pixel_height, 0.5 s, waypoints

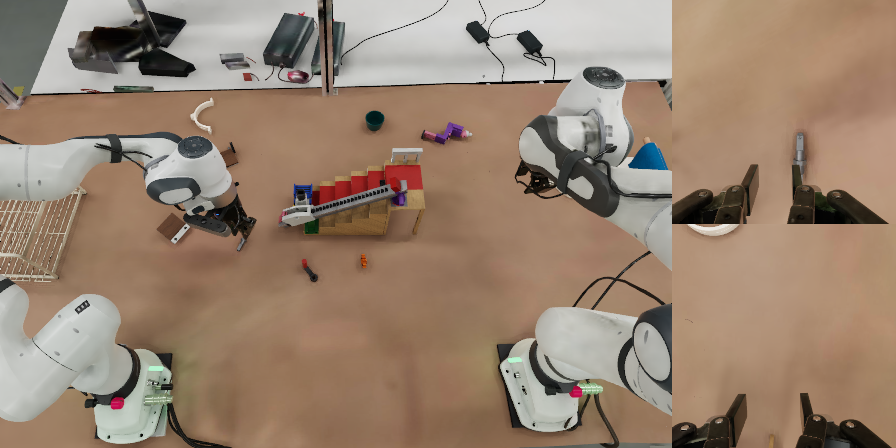R 461 920 570, 0 100 0, 15 -1 -99, 48. L -279 1106 521, 8 99 -11, -93 11 36, 31. Camera 1206, -1 90 44, 100 1 0

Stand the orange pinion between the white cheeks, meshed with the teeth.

R526182286500500500499 L234238081512501508501
